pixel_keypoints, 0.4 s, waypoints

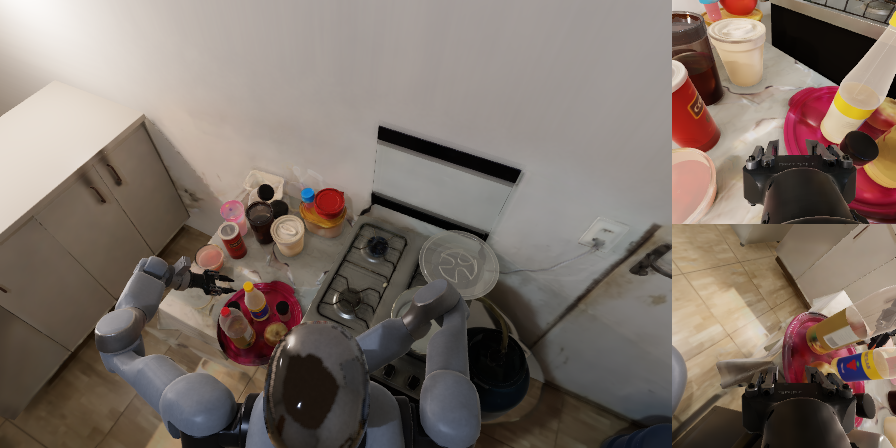R -187 449 1337, -59 13 79, -25 -97 -3, 42. L -374 224 1495, 70 22 68, 34 73 -59, 43. Camera 1422, -2 -57 -82

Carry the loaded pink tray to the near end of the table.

R462714500446723499440692500 L368585500400604498396579502
